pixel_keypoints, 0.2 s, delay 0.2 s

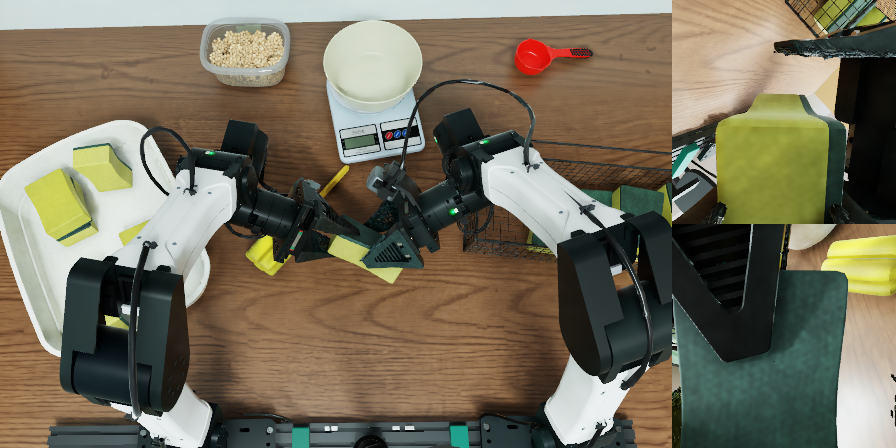R 52 24 811, -83 44 34, 8 -50 86, 90. L 12 22 797, 89 31 34, 44 -78 -45, 27. Camera 915, -4 -34 -94

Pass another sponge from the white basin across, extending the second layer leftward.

R610479491531562495535510487 L430483500515506501502540499
